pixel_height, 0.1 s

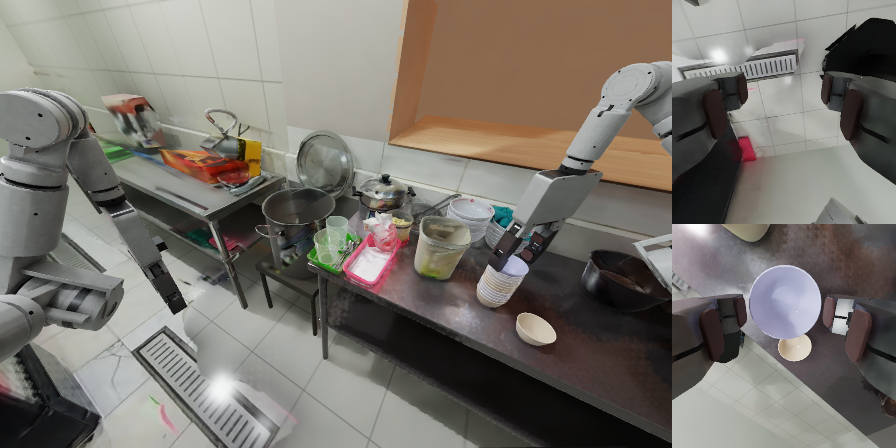R 522 480 479, 0 100 0, 97 0 23, 101. L -441 522 382, 3 100 -7, 76 -7 -65, 102. Base. Camera 673, 1 59 81, 100 -1 0

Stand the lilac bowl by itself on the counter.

R510264182 L170296151
